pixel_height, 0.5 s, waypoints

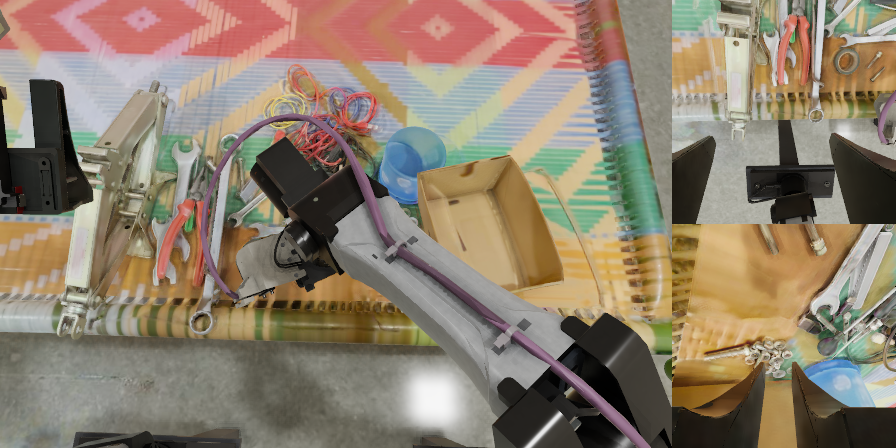R 13 624 194, -7 99 13, -42 -15 89, 19. L -276 389 176, 3 88 48, 100 -2 -2, 87. Camera 703, 0 94 34, 100 0 0

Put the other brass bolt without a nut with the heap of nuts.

R300264061497465497501 L035187315
